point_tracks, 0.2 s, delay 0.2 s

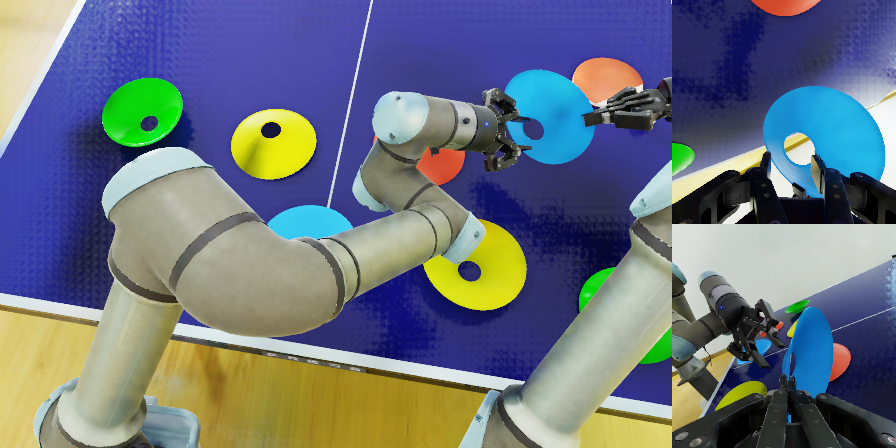R 451 -187 997, -93 19 30, 14 -58 80, 2. L 331 -160 1006, 80 -3 60, -3 -100 0, 46. Camera 1023, -3 -47 -88
0: (667.6, 100.9, 0.961)
1: (593.3, 120.9, 0.988)
2: (590.5, 115.4, 1.006)
10: (478.8, 129.0, 0.934)
11: (522.0, 115.2, 1.005)
12: (523.1, 152.5, 1.006)

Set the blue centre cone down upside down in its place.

0: (667.6, 100.9, 0.961)
1: (593.1, 120.6, 0.989)
2: (590.6, 115.6, 1.005)
10: (484.1, 130.5, 0.946)
11: (526.7, 125.7, 1.018)
12: (527.3, 147.6, 1.018)
